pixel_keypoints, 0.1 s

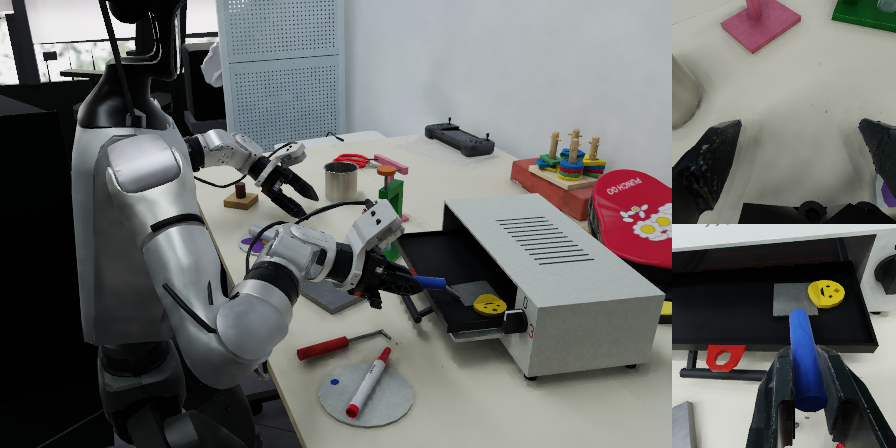R 102 78 822, 86 26 43, 27 49 -83, 15. L -53 -35 1213, 79 61 9, -22 41 -88, 83. Camera 510, 0 -91 -42

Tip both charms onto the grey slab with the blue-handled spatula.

R500561493576589484582601499 L424417500
